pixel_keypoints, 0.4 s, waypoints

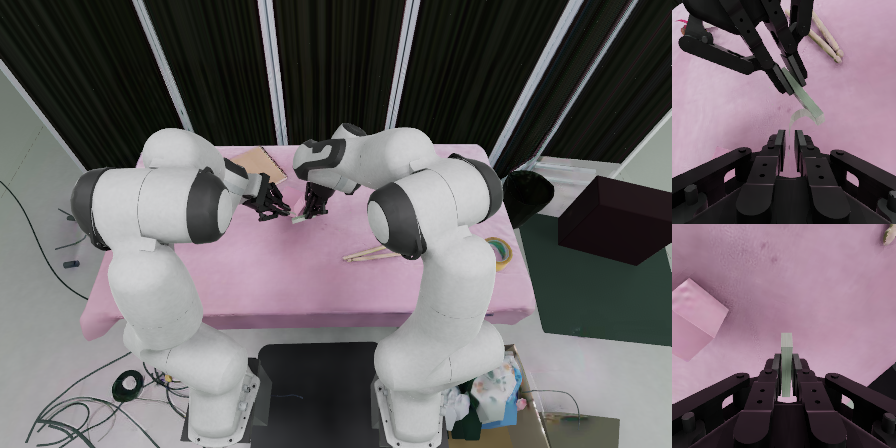R -86 -36 1172, -41 63 66, 37 78 -51, 9. L -163 -44 1179, 66 33 68, -18 94 -29, 10. Camera 1104, 1 -55 -83

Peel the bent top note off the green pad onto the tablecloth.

R488444500472480498474486502 L416458502446483503448475501
